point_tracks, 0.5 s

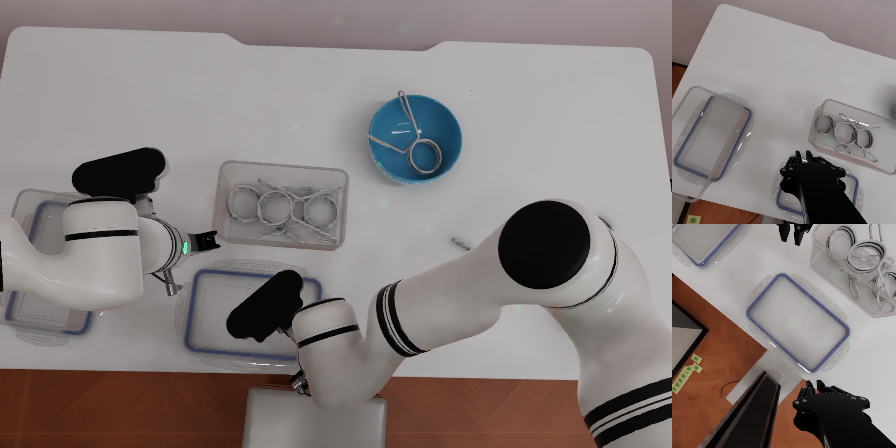R -24 208 783, -6 32 95, 76 -60 25, 13. L -202 34 778, -2 6 100, 97 -24 3, 15. Camera 846, 3 -25 -97
0: (322.0, 361.5, 0.669)
1: (310.4, 375.4, 0.778)
2: (327.9, 360.2, 0.787)
10: (172.0, 246.4, 0.658)
11: (207.4, 244.8, 0.779)
12: (183.7, 250.8, 0.778)

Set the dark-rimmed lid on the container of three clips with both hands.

0: (321.2, 361.6, 0.669)
1: (310.6, 375.7, 0.778)
2: (328.0, 360.8, 0.786)
10: (168.2, 258.3, 0.696)
11: (201.7, 253.9, 0.817)
12: (180.5, 261.9, 0.815)
